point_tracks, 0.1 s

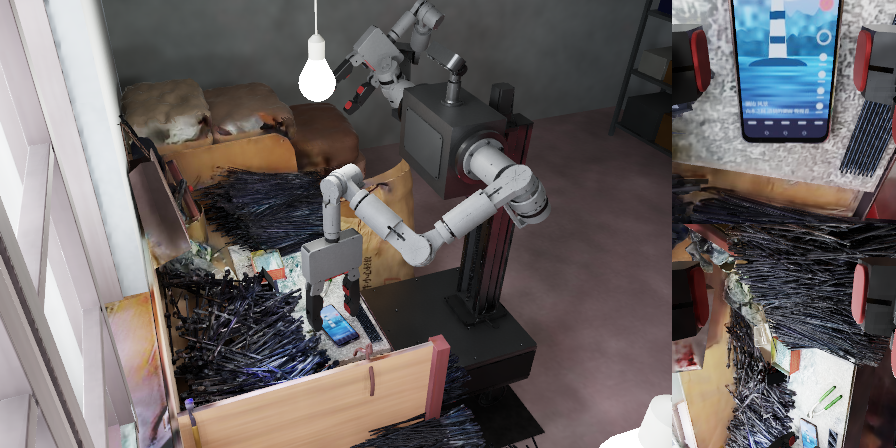R 8 -466 2220, -66 74 13, 64 46 61, 106. L -8 283 1796, 1 84 54, 88 -27 40, 106. Camera 1288, 0 -83 -56
0: (359.3, 75.3, 2.204)
1: (327.1, 90.0, 2.181)
2: (348.6, 109.7, 2.259)
10: (332.8, 286.1, 1.731)
11: (351.4, 310.3, 1.821)
12: (315.0, 324.1, 1.771)

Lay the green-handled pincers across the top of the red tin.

0: (349.7, 78.6, 2.188)
1: (320.7, 99.3, 2.167)
2: (344.4, 114.0, 2.249)
10: (336.6, 274.2, 1.690)
11: (355.4, 299.4, 1.781)
12: (318.3, 313.3, 1.731)
